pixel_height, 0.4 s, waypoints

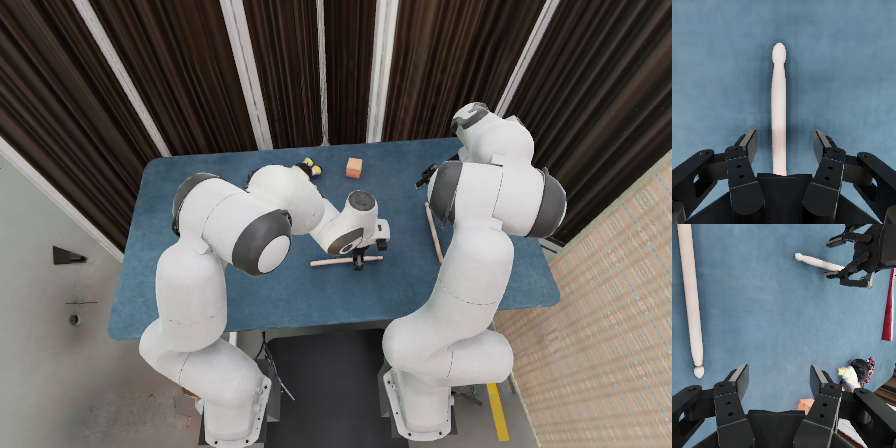R 286 979 726, -63 78 -5, -77 -63 -7, 58. L 60 1101 537, 0 100 0, 7 0 -100, 55. Camera 1135, 0 86 52, 100 1 0

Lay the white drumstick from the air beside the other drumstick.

R426189155500500500501 L359257023500498500501
